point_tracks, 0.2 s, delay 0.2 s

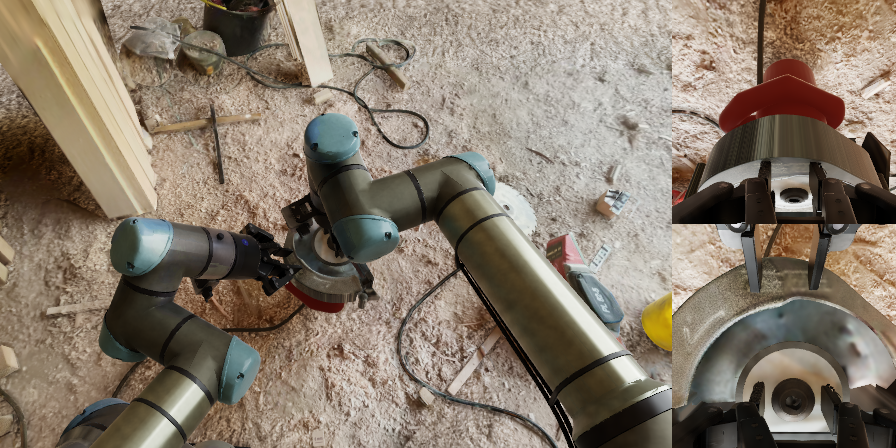R -3 32 833, 0 46 89, -45 -79 42, 49. L -87 69 793, 55 13 83, -44 -79 41, 34. Camera 976, 0 -47 -88
0: (334.2, 210.2, 0.727)
1: (342.7, 254.6, 0.819)
2: (326.9, 226.4, 0.848)
10: (242.9, 257.0, 0.694)
11: (283.9, 249.2, 0.804)
12: (295.5, 273.2, 0.782)

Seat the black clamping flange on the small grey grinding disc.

0: (332.4, 196.3, 0.684)
1: (341.5, 244.7, 0.776)
2: (325.0, 215.6, 0.804)
10: (235.8, 252.7, 0.670)
11: (279.0, 245.5, 0.781)
12: (290.7, 270.0, 0.758)
